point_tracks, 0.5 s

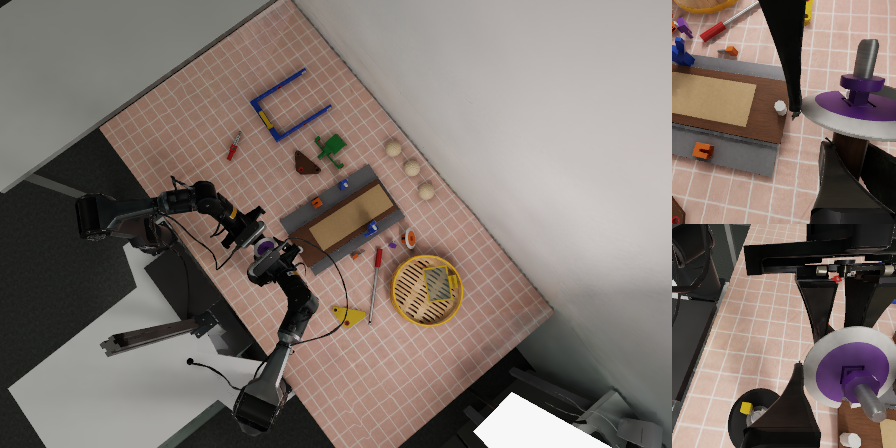R -189 72 1186, -50 -52 69, 73 -68 2, 67. L -216 44 1211, 46 49 74, -72 70 -1, 20. Camera 1400, 0 -14 -99
0: (285.5, 276.2, 1.103)
1: (255.5, 260.9, 1.185)
2: (278.8, 239.2, 1.187)
10: (231.8, 218.6, 1.121)
11: (254.0, 244.7, 1.210)
12: (264.3, 234.8, 1.211)

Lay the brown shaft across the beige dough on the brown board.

0: (285.7, 278.2, 1.097)
1: (253.4, 264.7, 1.179)
2: (281.1, 238.9, 1.181)
10: (231.8, 218.7, 1.121)
11: (256.6, 242.5, 1.210)
12: (261.7, 237.5, 1.210)
